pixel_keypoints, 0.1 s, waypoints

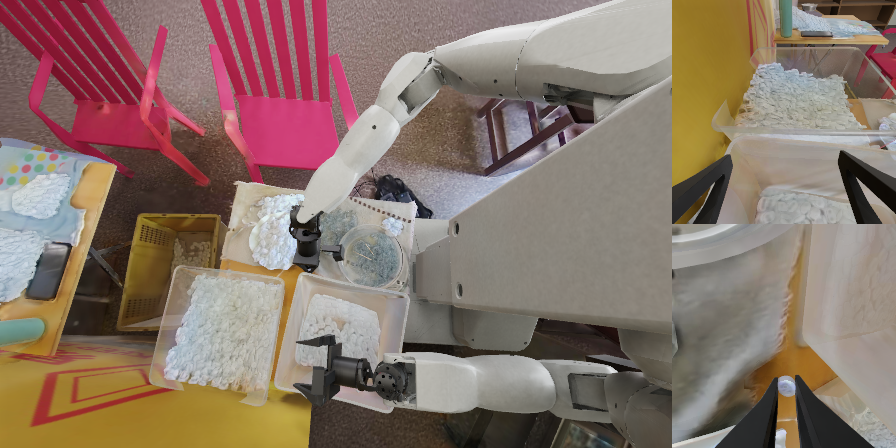R -82 138 832, -2 74 68, -10 67 -73, 14. L -84 324 634, -93 3 36, 6 -97 24, 89. Camera 875, 0 -25 -97

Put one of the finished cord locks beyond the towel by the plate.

R472532514474568506473576519 L513720500
